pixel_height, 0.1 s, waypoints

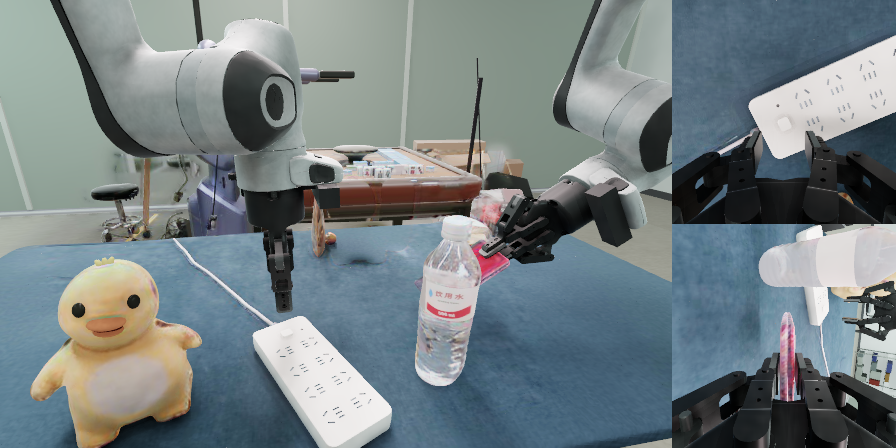R 254 234 522, -83 55 -13, -54 -84 -8, 13. L -75 259 445, 3 100 0, 16 0 -99, 39. Camera 358, 0 33 94, 100 0 0

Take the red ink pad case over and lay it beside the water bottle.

R549273114499499501487 L283296093500500501461
